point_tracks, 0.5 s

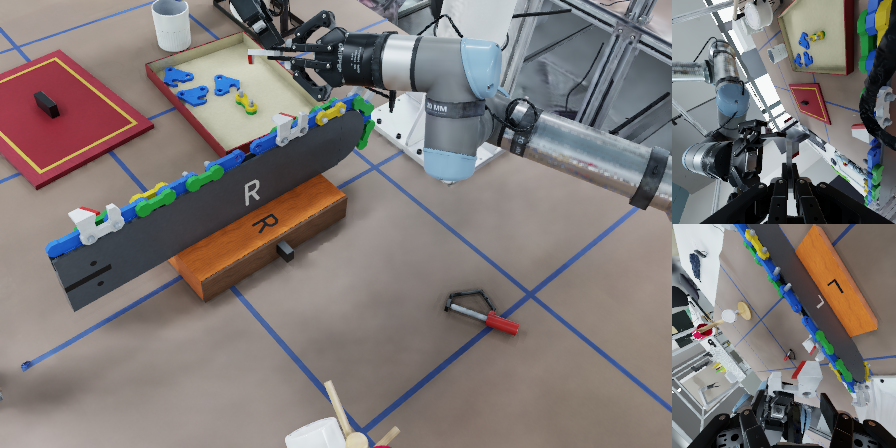R -92 -270 974, 53 82 20, 4 -26 96, 76. L -86 -255 966, -92 -16 35, -7 96 26, 9. Camera 904, 7 -66 -75
0: (229.8, -26.9, 0.950)
1: (270.4, 44.7, 0.928)
2: (279.0, 44.9, 1.020)
10: (353.3, 59.1, 0.924)
11: (277.8, 63.3, 0.969)
12: (278.7, 43.4, 0.962)

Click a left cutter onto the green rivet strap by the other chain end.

0: (232.0, -23.6, 0.950)
1: (272.7, 48.0, 0.930)
2: (280.7, 48.1, 1.018)
10: (353.3, 59.1, 0.924)
11: (277.9, 60.3, 0.968)
12: (278.5, 46.4, 0.963)
